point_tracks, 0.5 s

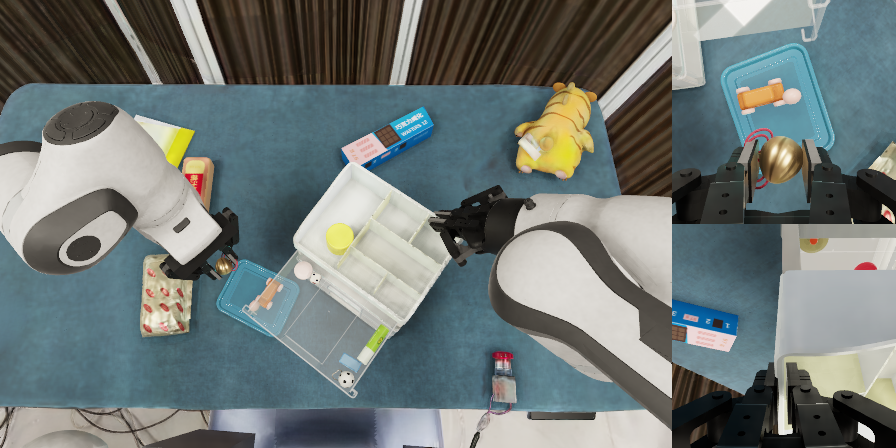R 158 -4 644, -51 -8 86, -59 75 -28, 5. L -186 64 702, 20 50 84, -70 67 -23, 26. Camera 845, -1 -35 -94
0: (511.9, 228.3, 0.541)
1: (447.1, 214.9, 0.648)
2: (438.2, 227.6, 0.641)
10: (184.2, 226.6, 0.601)
11: (210.0, 273.6, 0.696)
12: (231.8, 253.7, 0.707)

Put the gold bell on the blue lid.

0: (513.7, 228.6, 0.542)
1: (448.7, 215.5, 0.648)
2: (441.4, 225.5, 0.643)
10: (194.4, 240.4, 0.670)
11: (225.9, 277.2, 0.766)
12: (232.4, 267.7, 0.773)
